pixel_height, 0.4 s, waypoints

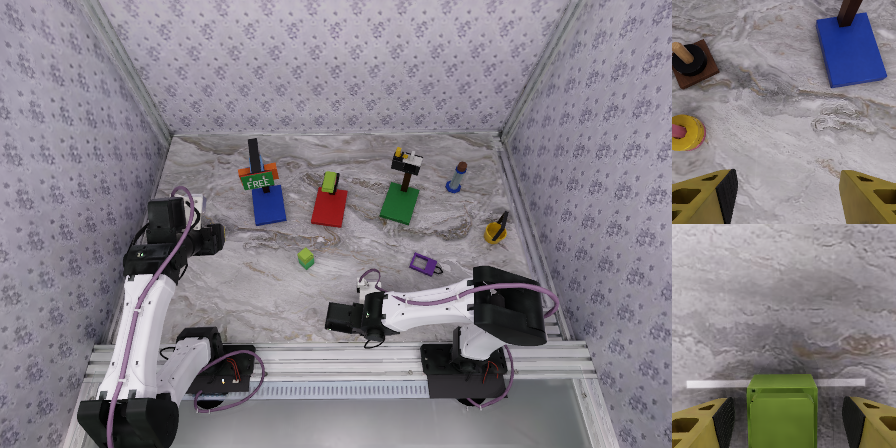R 74 942 266, 1 94 33, 100 -1 0, 55. L -315 757 418, -2 77 64, 100 0 3, 53. Camera 957, -1 86 50, 100 1 0

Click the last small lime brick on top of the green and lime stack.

R367319014500500501464 L204233200500500500501
